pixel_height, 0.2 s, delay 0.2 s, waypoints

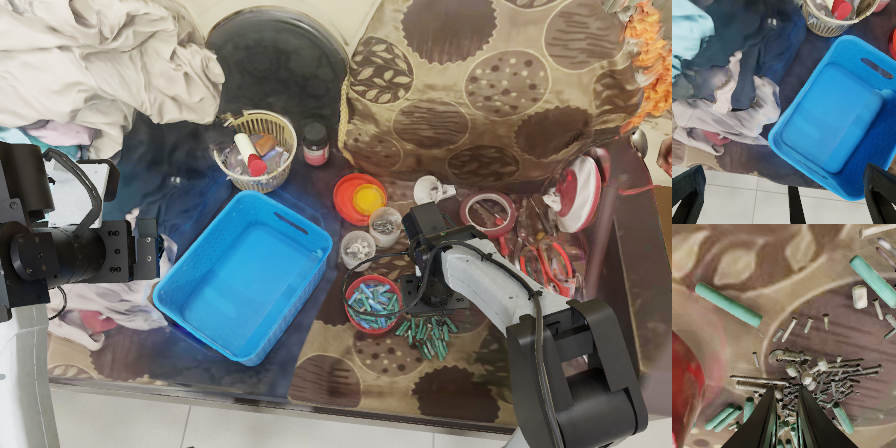R 147 837 256, 0 100 -1, 100 0 9, 15. L -278 542 245, -1 88 48, 100 0 3, 98. Camera 858, -1 89 45, 100 2 0

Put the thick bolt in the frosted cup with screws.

R425309016499501500490 L117247316
